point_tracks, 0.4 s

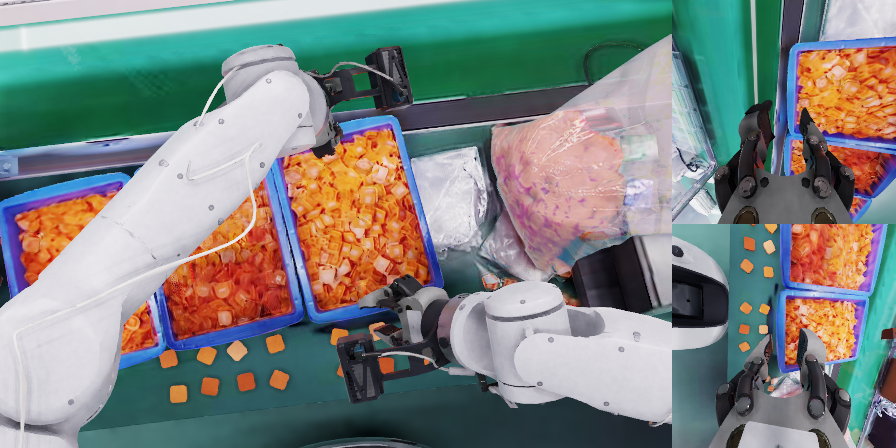R 50 107 1001, -56 -1 83, -23 -96 -17, 34. L -6 -133 1048, 25 -8 97, 24 97 2, 35. Camera 1151, 0 -19 -98
0: (445.3, 324.6, 0.902)
1: (383.2, 334.6, 1.006)
2: (373.0, 292.1, 0.997)
10: (303.9, 113.4, 0.932)
11: (336.2, 139.4, 1.049)
12: (325.9, 97.1, 1.048)

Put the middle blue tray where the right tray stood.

0: (444.3, 325.3, 0.901)
1: (381.8, 335.8, 1.005)
2: (371.3, 292.8, 0.995)
10: (302.8, 111.1, 0.930)
11: (335.6, 137.1, 1.046)
12: (324.7, 94.1, 1.045)
